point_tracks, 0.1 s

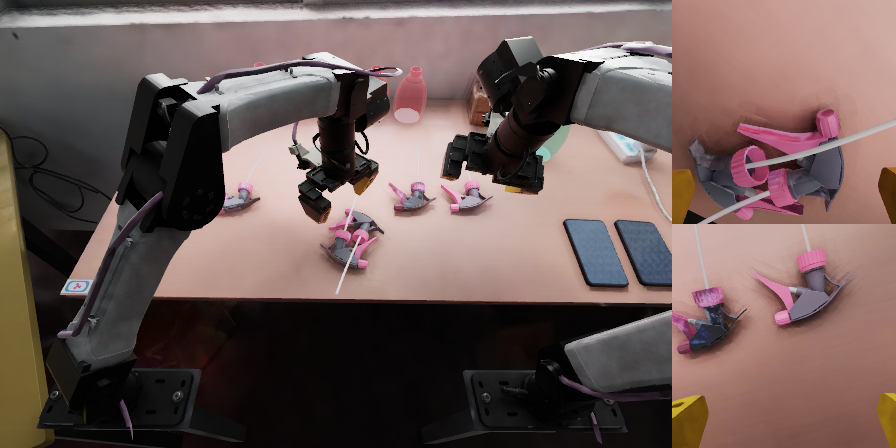R 249 -75 569, 7 28 96, 97 21 -13, 89. L 9 -41 638, 5 65 76, 71 -56 44, 94. Camera 558, 0 -59 -81
0: (512.1, 144.7, 0.454)
1: (449.2, 173.9, 0.576)
2: (514.4, 186.5, 0.561)
10: (338.1, 151.7, 0.547)
11: (360.6, 187.6, 0.663)
12: (319.2, 218.9, 0.613)

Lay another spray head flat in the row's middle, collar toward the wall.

0: (512.2, 144.7, 0.454)
1: (449.3, 174.0, 0.576)
2: (514.6, 186.5, 0.561)
10: (340.3, 160.6, 0.566)
11: (361.4, 193.7, 0.682)
12: (321.6, 224.8, 0.632)
